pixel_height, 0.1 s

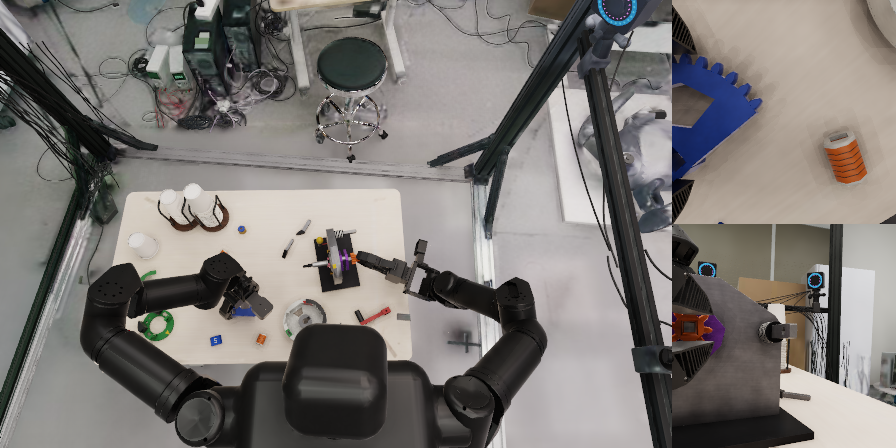R 68 1200 376, -93 -6 37, -5 100 4, 21. L -316 1293 239, -15 97 -17, -64 -23 -74, 89. Camera 1288, -1 93 38, 100 1 0

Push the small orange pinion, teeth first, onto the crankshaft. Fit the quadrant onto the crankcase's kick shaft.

R359257088503500500479 L241307000500500500459
